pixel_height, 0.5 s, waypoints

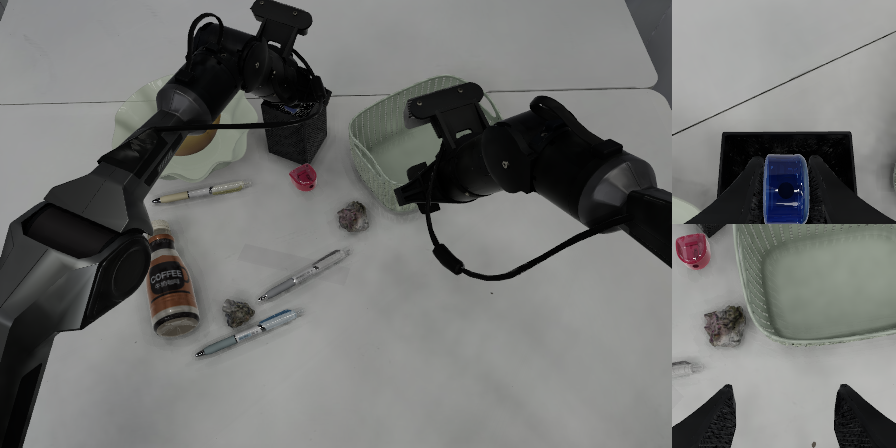R 119 541 377, -19 88 44, 93 1 38, 48. L -59 576 568, 25 79 56, 91 1 -41, 20. Camera 695, 0 86 51, 100 0 0

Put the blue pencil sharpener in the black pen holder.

R435184154500500500501 L297095103499500500488
